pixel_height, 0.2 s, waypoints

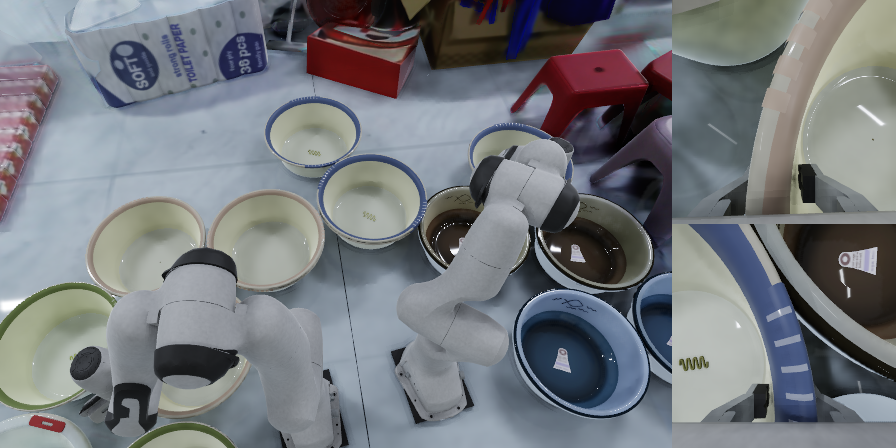R 635 1192 855, 0 100 0, -6 0 -100, 25. L -515 1192 246, 1 100 0, 73 0 68, 25. Camera 1293, 0 84 54, 100 0 0

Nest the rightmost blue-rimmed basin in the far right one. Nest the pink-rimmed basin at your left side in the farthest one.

R525203101501500500475 L139393101500500500475
